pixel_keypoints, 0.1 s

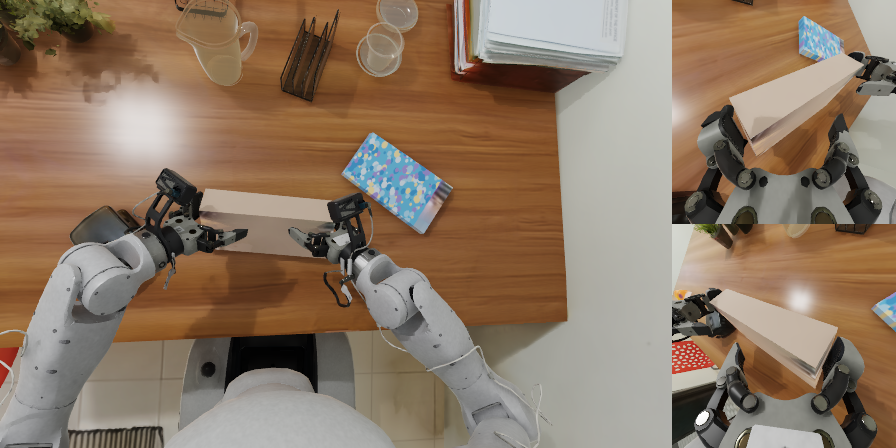R -49 -8 768, -66 -56 50, 73 -32 61, 114. L -222 -17 740, 59 -41 70, 79 49 -38, 115. Camera 921, 16 -9 -98

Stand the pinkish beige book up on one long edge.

R511575475447528470497497464 L339529483417521475378461472
